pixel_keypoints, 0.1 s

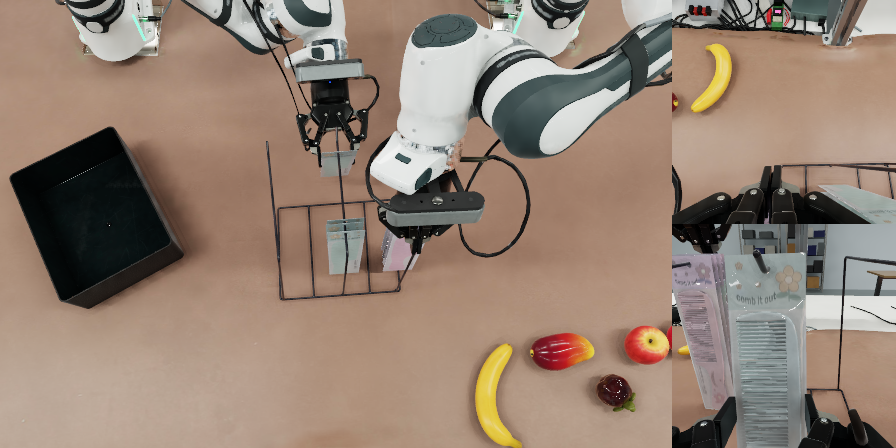R 1 -121 975, 9 99 -4, -99 9 -5, 60. L 128 34 802, 2 71 71, -100 5 -2, 5. Camera 1052, -1 -34 -94

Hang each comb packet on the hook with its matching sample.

R497333507520419494484423497 L587449506573532506586532506
